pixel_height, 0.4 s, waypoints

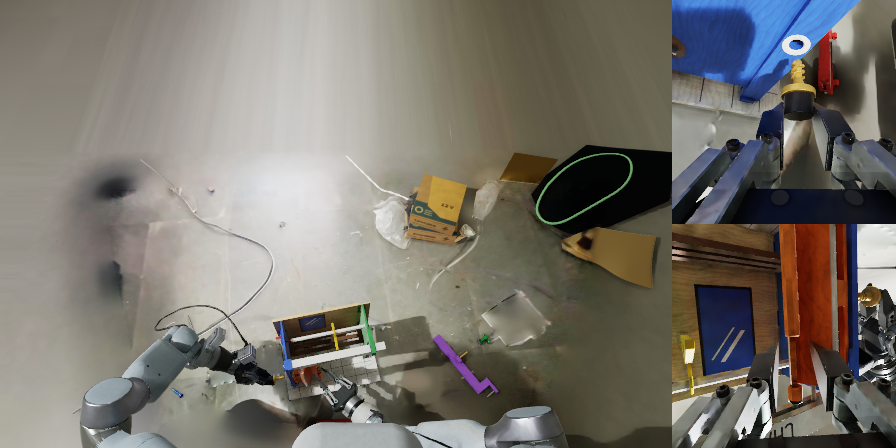R -68 1388 295, -69 26 68, -70 0 -71, 26. L -217 1439 287, 77 61 -21, 17 -51 -85, 20. Camera 1564, -1 87 50, 100 2 0

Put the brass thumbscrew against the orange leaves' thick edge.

R315368173500500500499 L271381126500500500480
